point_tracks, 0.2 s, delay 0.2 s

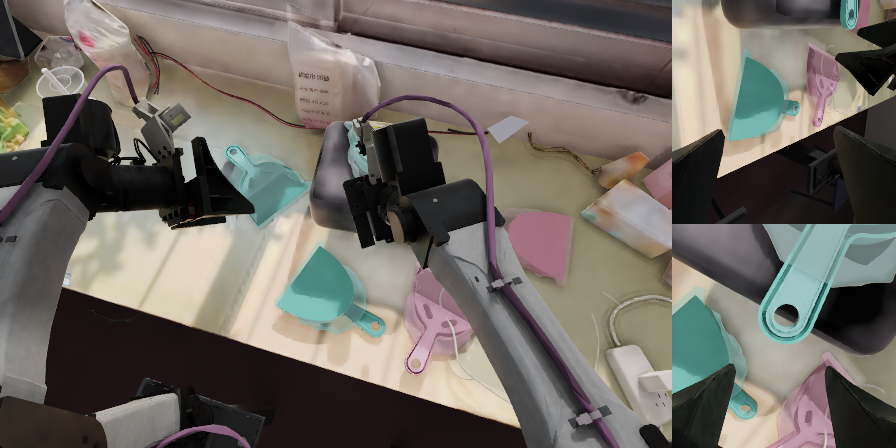R 81 -4 606, -12 -12 99, 95 -29 8, 69. L -156 -21 553, 71 -9 70, 68 -15 -72, 82. Camera 702, 0 -43 -90
0: (408.6, 232.5, 0.488)
1: (359.9, 229.9, 0.603)
2: (411.3, 213.9, 0.609)
10: (144.2, 215.6, 0.469)
11: (248.4, 203.2, 0.516)
12: (215.4, 215.4, 0.589)

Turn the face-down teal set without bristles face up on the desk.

0: (416.2, 262.9, 0.481)
1: (357.3, 265.9, 0.587)
2: (402.8, 236.9, 0.606)
10: (144.2, 215.7, 0.469)
11: (248.3, 203.2, 0.516)
12: (215.3, 215.5, 0.589)
